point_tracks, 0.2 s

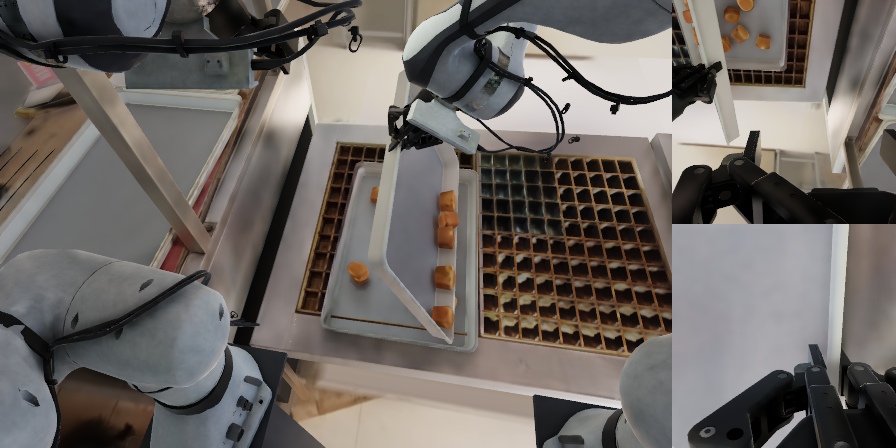R 129 -165 861, -42 44 80, -89 -38 -26, 12. L -110 -214 555, 20 12 97, -98 -5 21, 88. Camera 719, -10 -56 -82
0: (429.6, 110.3, 0.766)
1: (402.1, 150.5, 0.865)
2: (389.5, 144.2, 0.857)
10: (213.4, 14.4, 0.438)
11: (220.6, 70.4, 0.566)
12: (293.6, 68.0, 0.543)

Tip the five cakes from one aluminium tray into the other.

0: (419.3, 108.1, 0.774)
1: (391.2, 147.0, 0.872)
2: (383.1, 143.0, 0.867)
